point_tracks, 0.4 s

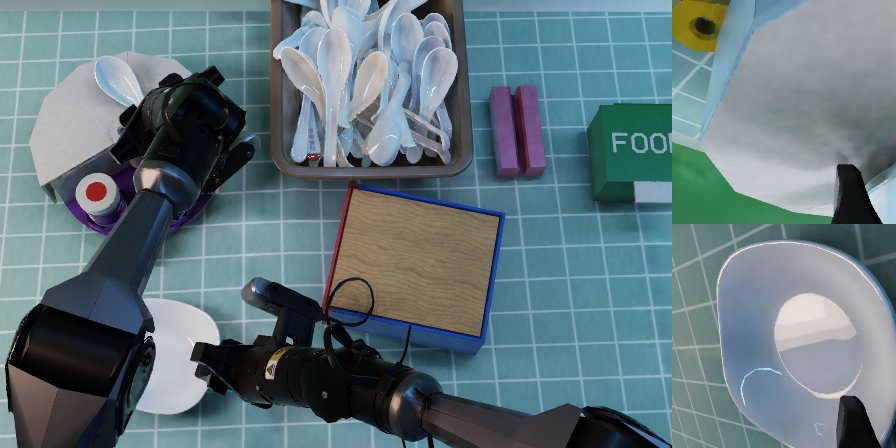R -127 160 990, -62 9 78, 74 40 55, 29. L -208 -125 1033, -40 -13 91, -72 65 -23, 31. Camera 1034, 0 -33 -94
0: (283.2, 374.8, 0.897)
1: (201.0, 363.7, 0.977)
2: (237.3, 377.7, 1.003)
10: (178.5, 116.0, 0.924)
11: (135.6, 128.3, 1.028)
12: (170.0, 100.3, 1.039)

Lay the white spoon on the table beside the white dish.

0: (387.6, 384.7, 0.839)
1: (290.4, 338.1, 0.911)
2: (324.4, 348.8, 0.944)
10: (178.2, 116.1, 0.925)
11: (145.6, 119.7, 1.031)
12: (159.1, 108.7, 1.036)
